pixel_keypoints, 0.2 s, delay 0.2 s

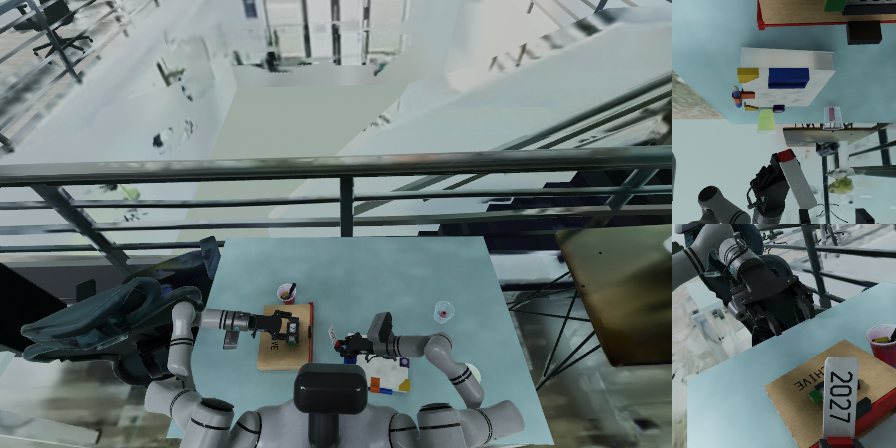R 14 386 1016, -80 21 56, 40 -51 76, 20. L -134 320 1000, 98 15 16, 2 -79 62, 43. Camera 1233, -3 -62 -78

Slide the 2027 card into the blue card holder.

R534684495504690516510681507 L413646497453635500450669494
